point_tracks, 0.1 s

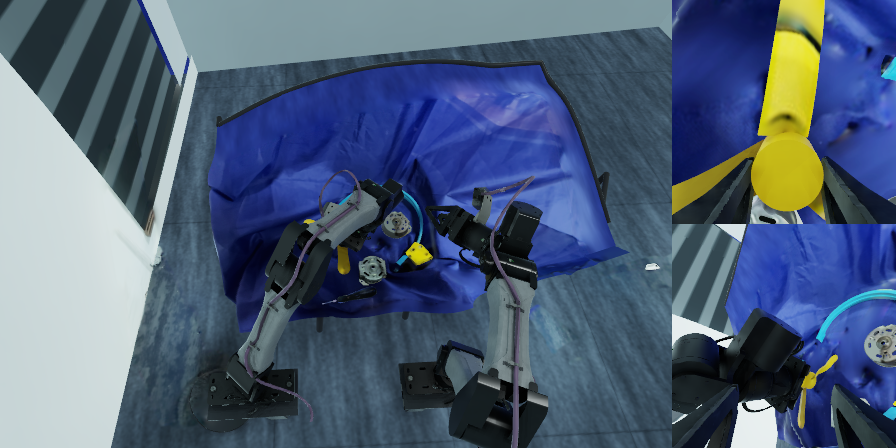R 224 -21 835, -61 -46 65, 61 25 75, 58. L 25 36 1028, -33 31 89, 42 -80 43, 40. Camera 992, -1 -51 -86
0: (483.8, 241.0, 0.757)
1: (429.7, 209.7, 0.806)
2: (444.2, 219.3, 0.864)
10: (362.3, 223.5, 0.921)
11: (349.6, 228.5, 1.041)
12: (340.7, 246.2, 1.015)

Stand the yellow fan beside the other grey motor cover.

0: (483.8, 241.1, 0.757)
1: (429.6, 209.8, 0.806)
2: (444.2, 219.4, 0.865)
10: (361.6, 227.0, 0.934)
11: (346.0, 232.7, 1.051)
12: (337.7, 248.5, 1.024)
